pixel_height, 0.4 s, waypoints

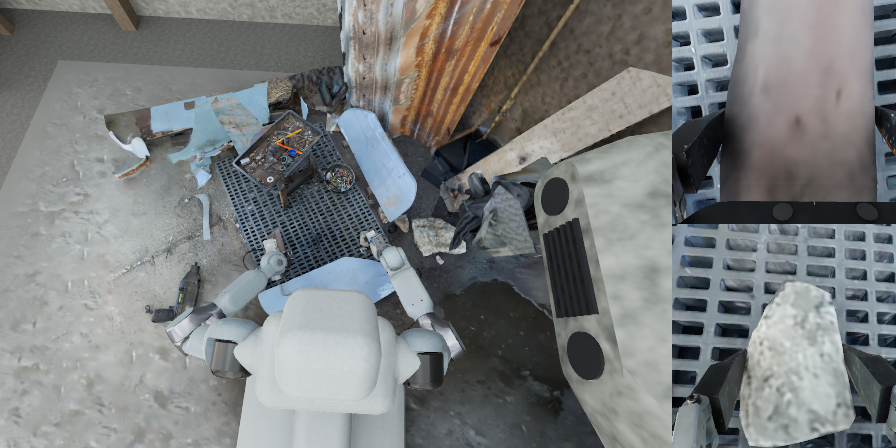R 168 1473 451, -24 84 49, 84 -7 53, 69. L -244 1466 378, -12 94 33, 95 0 33, 92. Camera 1501, 1 94 34, 100 -2 0

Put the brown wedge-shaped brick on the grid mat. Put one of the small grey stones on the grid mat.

R366242011500500500465 L278258011499500500464
